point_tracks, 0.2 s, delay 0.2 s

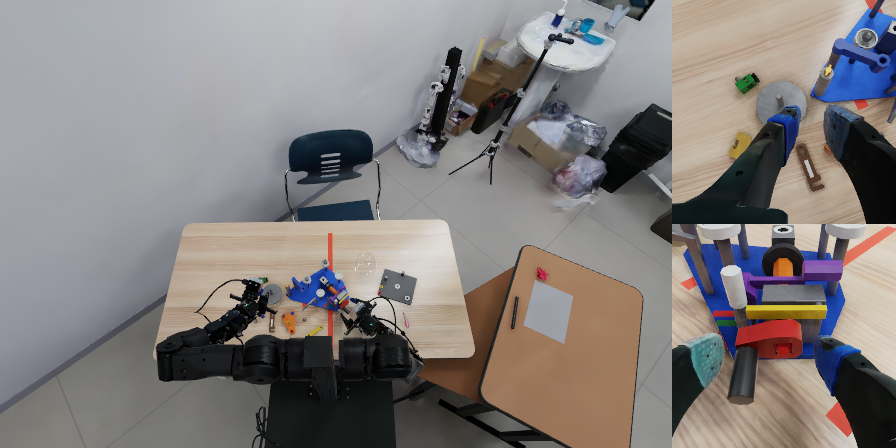R 37 313 1356, -68 -44 58, 71 -60 38, 56. L -245 234 1213, 27 -28 92, 94 29 -18, 17. Camera 1359, -1 -53 -85
0: (368.5, 324.1, 1.286)
1: (338.6, 312.0, 1.341)
2: (352.3, 298.5, 1.370)
10: (247.6, 309.4, 1.102)
11: (269.7, 293.6, 1.209)
12: (260.1, 290.2, 1.216)

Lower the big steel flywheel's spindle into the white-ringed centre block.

0: (374.3, 328.9, 1.270)
1: (343.8, 316.8, 1.326)
2: (357.6, 302.9, 1.355)
10: (250.1, 304.2, 1.104)
11: (273.1, 291.2, 1.214)
12: (257.8, 287.4, 1.224)
